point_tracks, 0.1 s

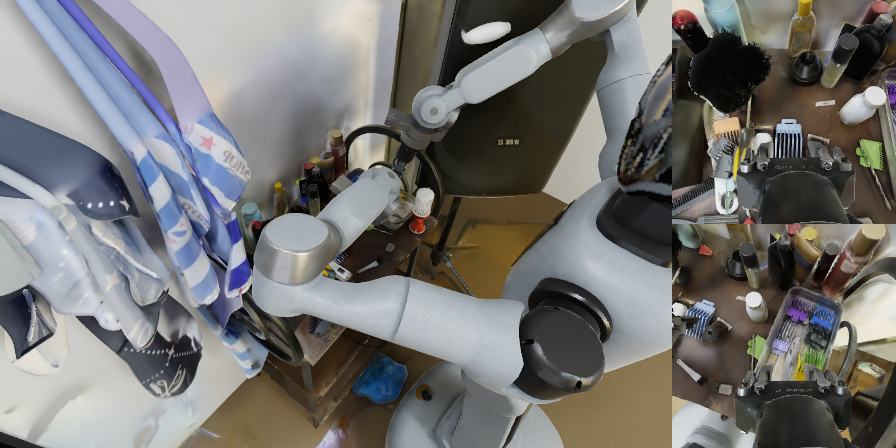R 153 -118 1121, -24 52 82, 33 -75 57, 46. L -10 46 1071, -33 38 86, 61 -61 50, 56. Camera 917, 0 -64 -77
0: (403.7, 157.1, 1.022)
1: (385.1, 192.0, 1.102)
2: (390.7, 176.3, 1.140)
10: (347.7, 223.9, 0.967)
11: (340.8, 231.9, 1.090)
12: (324.2, 248.9, 1.052)

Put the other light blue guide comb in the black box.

0: (403.7, 157.2, 1.022)
1: (385.0, 191.9, 1.102)
2: (390.7, 176.3, 1.140)
10: (345.7, 225.9, 0.977)
11: (339.3, 233.6, 1.100)
12: (322.5, 250.1, 1.063)
